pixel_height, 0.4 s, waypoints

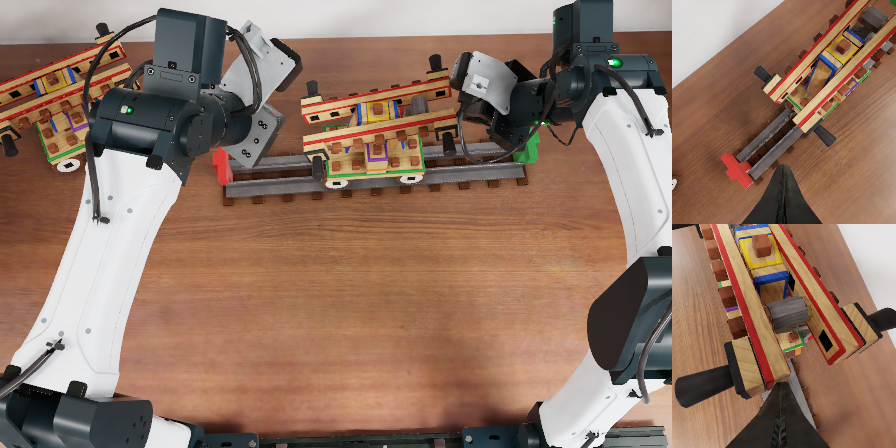R 178 676 418, -58 75 32, 30 -17 94, 0. L -94 600 368, 32 79 52, 78 8 -62, 0. Camera 898, -1 94 35, 100 1 0

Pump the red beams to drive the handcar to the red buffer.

R460121215498502501500 L265118297500500500500
